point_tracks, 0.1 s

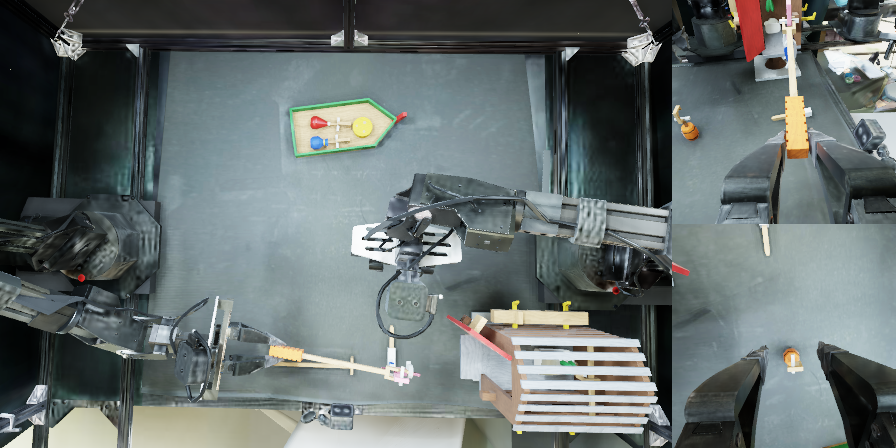R 95 71 681, -2 48 88, -100 -9 3, 37. L -93 203 682, 97 17 19, -16 98 -8, 16. Camera 870, -2 -7 -100
0: (408.2, 233.6, 0.575)
1: (413.4, 269.7, 0.680)
2: (377.6, 266.3, 0.682)
10: (201.4, 341.6, 0.659)
11: (276.3, 361.8, 0.680)
12: (280.1, 339.3, 0.683)

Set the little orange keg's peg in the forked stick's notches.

0: (404.0, 213.3, 0.604)
1: (410.6, 251.5, 0.707)
2: (375.5, 248.2, 0.709)
10: (201.4, 341.6, 0.659)
11: (277.1, 356.8, 0.681)
12: (279.2, 344.2, 0.682)
